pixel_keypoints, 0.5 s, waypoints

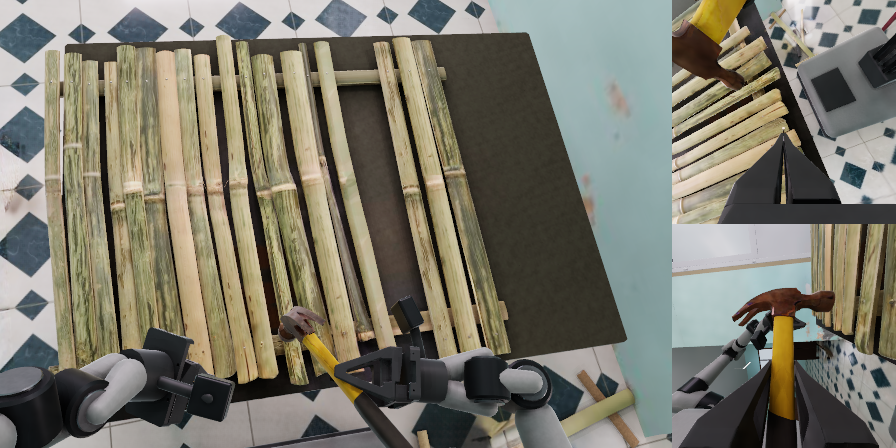R 7 194 724, -98 -12 -16, -20 42 89, 26. L -171 200 734, 45 25 86, -24 96 -15, 0. Camera 870, 16 -35 -92

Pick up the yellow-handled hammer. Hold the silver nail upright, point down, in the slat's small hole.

R592733492506720503503724471 L298765537380736519378718518
